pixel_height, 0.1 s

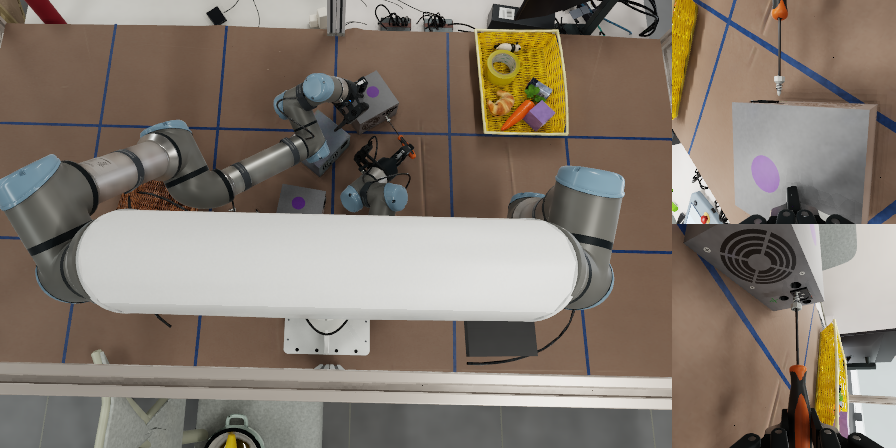R 251 1565 655, 63 39 68, 35 -91 21, 24. L 95 1527 834, 44 82 38, -70 57 -42, 0. Camera 1627, 1 97 25, 100 -1 0

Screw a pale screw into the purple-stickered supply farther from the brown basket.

R405146062500500500476 L359095095500500501501
